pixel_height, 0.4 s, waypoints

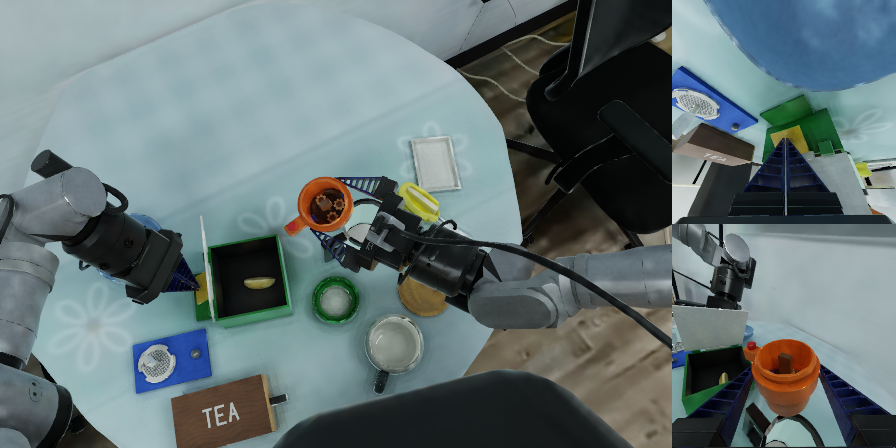R -13 678 311, -88 7 47, 42 -32 85, 86. L -249 806 216, 39 91 -13, 31 0 95, 4. Camera 867, 0 92 38, 100 0 0

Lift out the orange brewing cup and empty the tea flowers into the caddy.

R266213171555481474486 L193286061
